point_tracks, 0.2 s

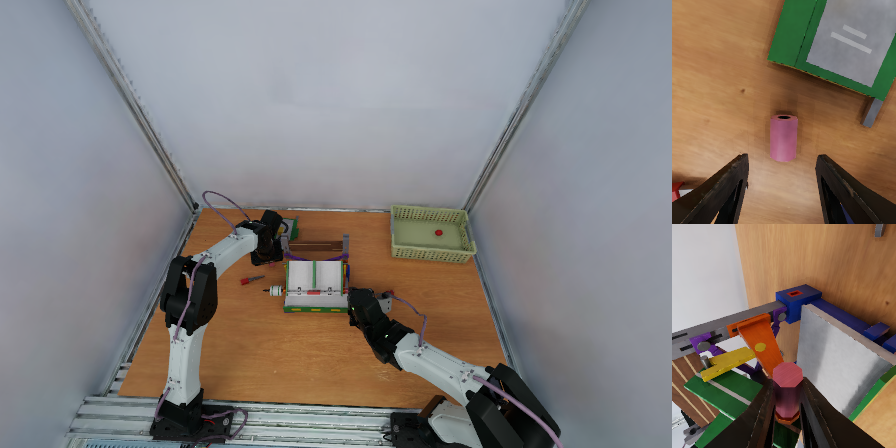R 47 201 826, -25 -29 92, -1 96 29, 16. L -235 129 997, -7 42 90, 97 -18 16, 47. Camera 895, 0 -63 -77
0: (366.1, 315.8, 0.715)
1: (352.1, 286.5, 0.821)
2: (351.8, 297.2, 0.831)
10: (264.6, 248.7, 0.889)
11: (279.5, 258.3, 1.002)
12: (260.8, 262.1, 0.992)

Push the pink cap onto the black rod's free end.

0: (366.1, 315.8, 0.715)
1: (352.0, 288.9, 0.823)
2: (351.9, 294.9, 0.829)
10: (265.4, 249.5, 0.902)
11: (280.1, 258.9, 1.015)
12: (261.8, 262.6, 1.006)
